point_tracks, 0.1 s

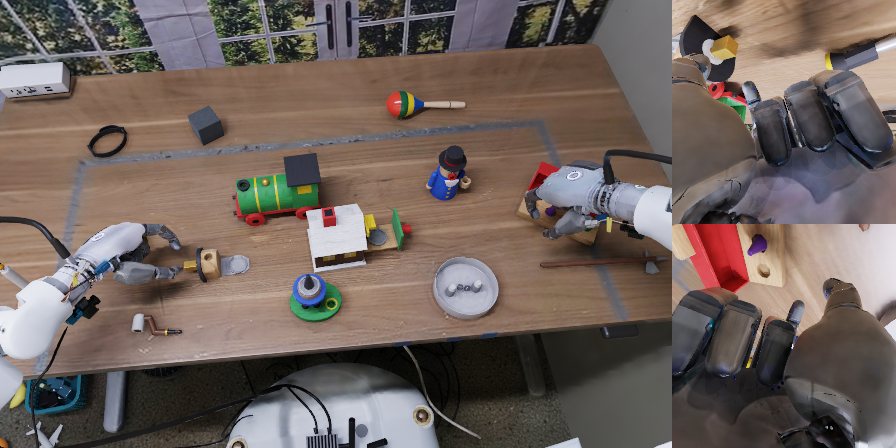R 378 0 921, 8 48 88, 31 82 -48, 27, tips -45 -150 226, -41 -185 226, -17 -148 123, 4 -150 118, 19 -160 112. L -292 63 913, 49 35 80, -25 -82 52, 36, tips -71 137 224, -70 184 225, -34 144 125, -13 145 122, 3 153 113. Camera 879, 0 -50 -86
0: (562.9, 188.7, 0.816)
1: (535.7, 213.6, 0.932)
2: (548.7, 234.7, 0.910)
3: (-0.045, -0.150, 0.226)
4: (-0.041, -0.185, 0.226)
5: (-0.017, -0.148, 0.123)
6: (0.004, -0.150, 0.118)
7: (0.019, -0.160, 0.112)
10: (120.4, 237.2, 0.817)
11: (174.1, 245.9, 0.927)
12: (176.9, 272.4, 0.898)
13: (-0.071, 0.137, 0.224)
14: (-0.070, 0.184, 0.225)
15: (-0.034, 0.144, 0.125)
16: (-0.013, 0.145, 0.122)
17: (0.003, 0.153, 0.113)

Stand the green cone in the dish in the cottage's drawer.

0: (597.0, 181.3, 0.829)
1: (566.6, 205.7, 0.946)
2: (578.7, 228.1, 0.922)
3: (-0.044, -0.151, 0.226)
10: (120.4, 237.2, 0.817)
11: (174.1, 245.6, 0.928)
12: (176.9, 272.8, 0.898)
14: (-0.070, 0.183, 0.225)
